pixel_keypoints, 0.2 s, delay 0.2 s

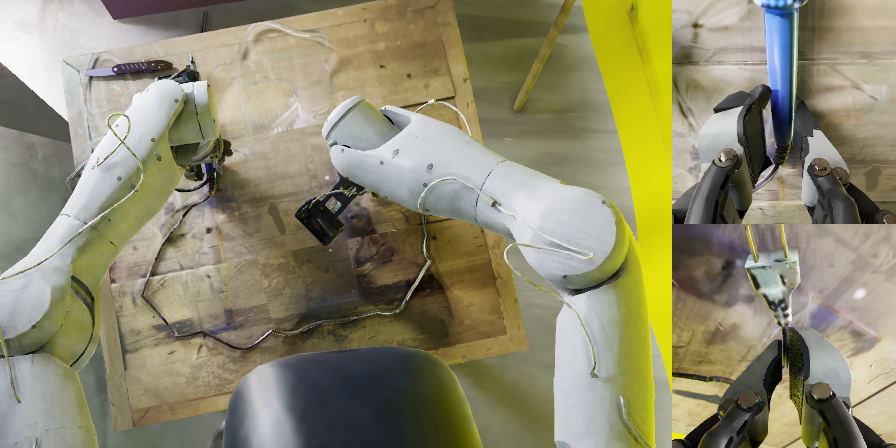R 36 -67 1240, -1 17 99, -71 -70 11, 4. L -205 -98 1252, 0 17 99, 98 -18 3, 13. Camera 1235, 0 -16 -99

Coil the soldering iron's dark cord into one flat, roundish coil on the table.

R508443494512471496501463495 L360378497379407497367409497
